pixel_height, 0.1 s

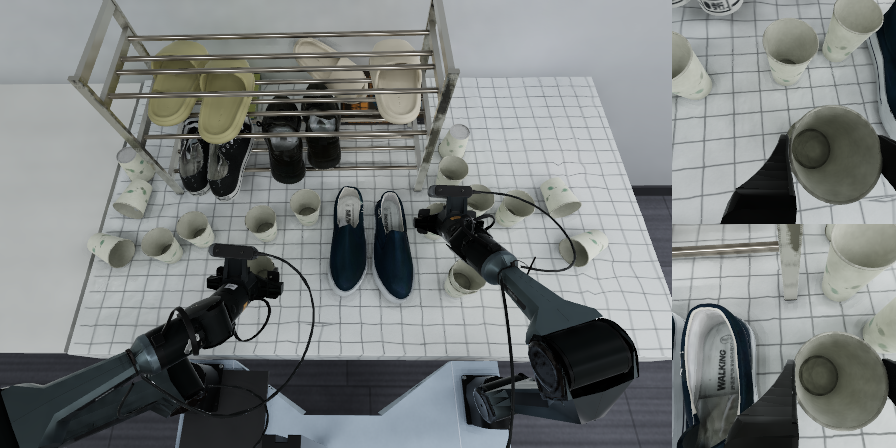R 229 784 366, 2 80 60, 100 1 -4, 72. L -177 743 222, 11 80 59, 99 -5 -11, 72. Camera 869, -2 91 41, 100 2 0

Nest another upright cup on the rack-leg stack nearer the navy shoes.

R441218082499500499498 L258273120499500501527
